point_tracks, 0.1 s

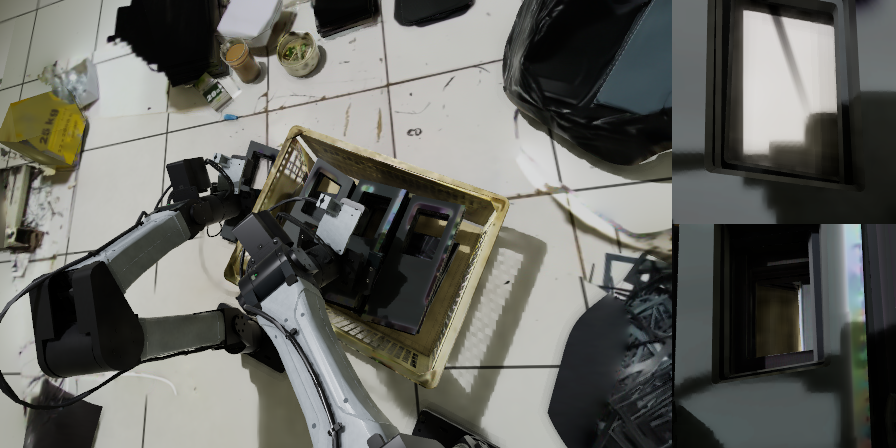R 31 40 654, 51 -20 84, 83 36 -42, 97. L -187 -63 869, 38 -23 90, 92 17 -34, 84. Camera 756, -29 -23 -93
0: (315.1, 267.9, 0.554)
1: (326.1, 234.8, 0.679)
2: (384.1, 261.2, 0.630)
10: (220.0, 206.8, 0.762)
11: (273.9, 200.0, 0.851)
12: (235.2, 193.3, 0.887)

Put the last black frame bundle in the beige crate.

0: (315.4, 265.8, 0.503)
1: (323.4, 228.6, 0.628)
2: (387.9, 257.6, 0.583)
10: (199.8, 191.6, 0.708)
11: (250.2, 180.0, 0.804)
12: (225.0, 175.8, 0.824)
